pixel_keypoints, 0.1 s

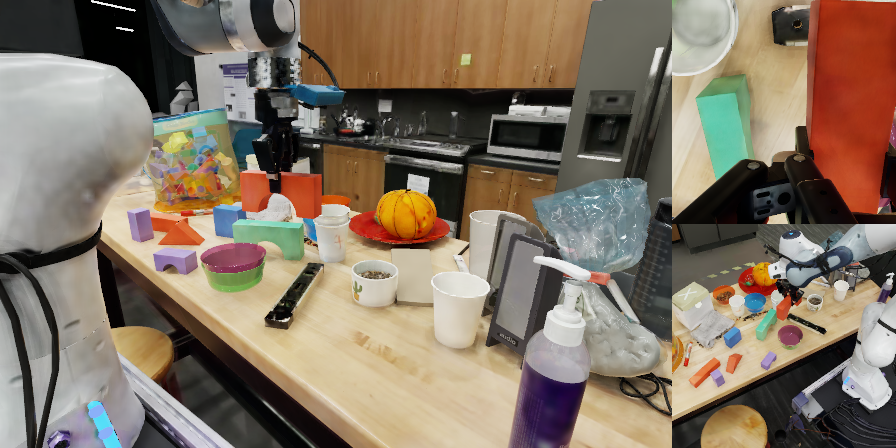R -102 -73 709, 1 95 32, -34 31 -89, 35. Camera 345, -1 -95 -32

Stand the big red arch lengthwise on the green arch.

R436344562442437537438440582
